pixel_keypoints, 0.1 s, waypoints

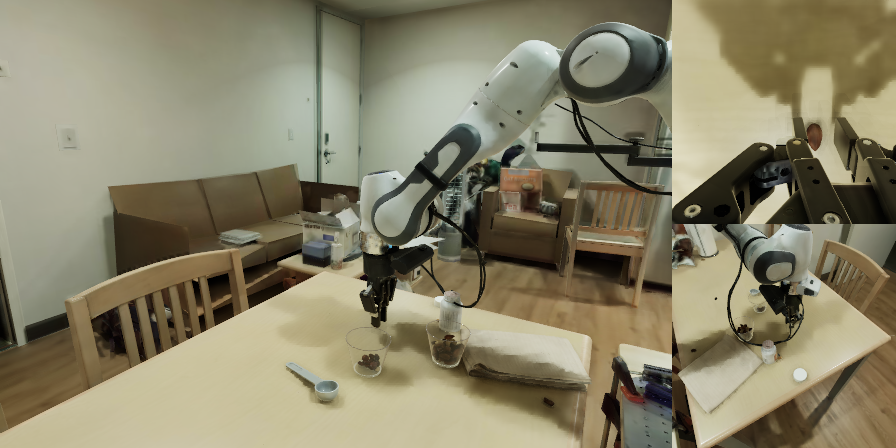R 102 223 958, 2 97 23, -57 20 -80, 27. Camera 471, 0 -97 -24

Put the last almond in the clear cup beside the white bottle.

R542576506546641507536652507
